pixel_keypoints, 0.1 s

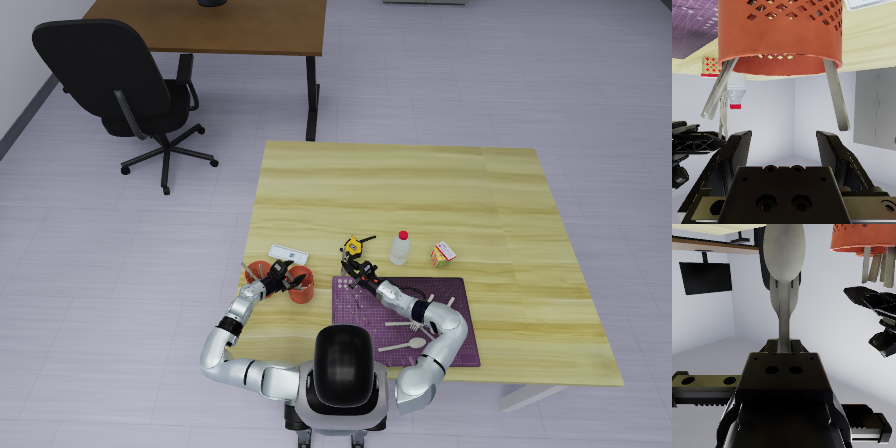R 28 112 1125, -73 -55 41, -69 60 -41, 9. L -118 137 1145, 69 -35 64, -69 -60 41, 55. Camera 1184, 1 -57 -82

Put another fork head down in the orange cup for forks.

R540594500512553498507560502 L436587498458548499476574495
